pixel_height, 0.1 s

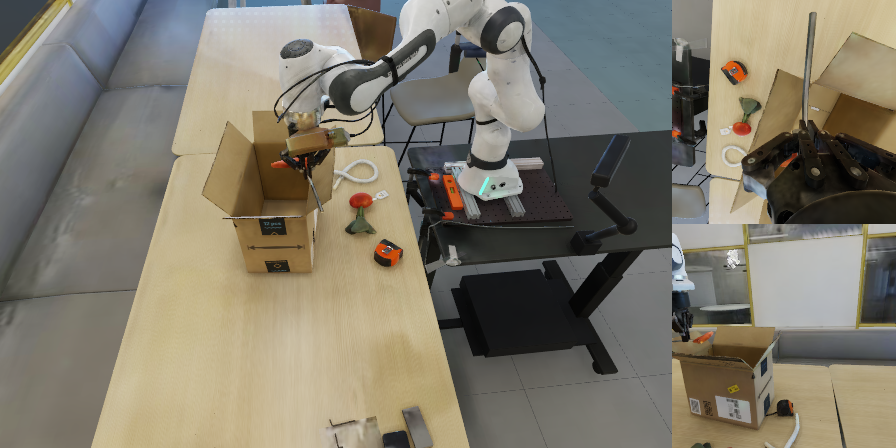R -79 742 848, 1 100 0, -95 1 -30, 9. Camera 1104, 0 74 67, 100 0 0

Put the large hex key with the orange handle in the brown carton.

R304174353495499495491
